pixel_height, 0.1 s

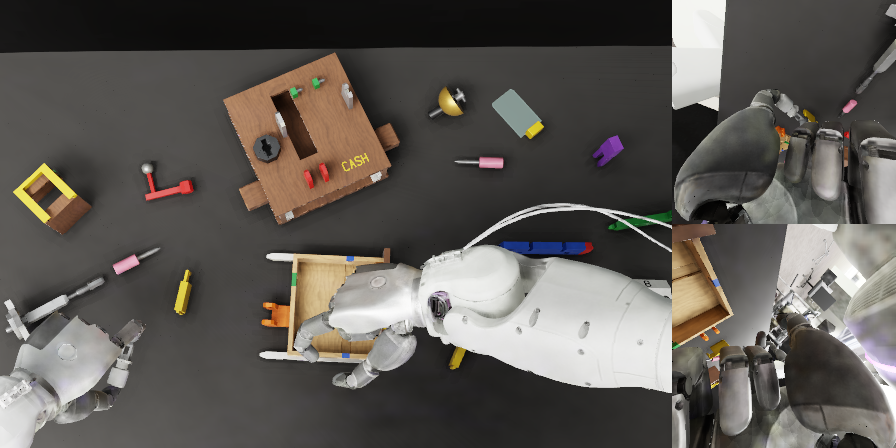R -11 916 41, -41 72 -56, 73 -12 -68, 29, tips -49 -73 195, -45 -109 194, -23 -75 100, -5 -78 94, 15 -85 83. L -268 943 45, 1 100 1, 27 -1 96, 54, tips -48 67 199, -47 132 199, -17 77 102, 2 78 96, 21 80 84. Camera 1026, 0 97 23, 100 0 0

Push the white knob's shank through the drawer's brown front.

R317377120471519507503t500500500i500500500 L116365083500500500455
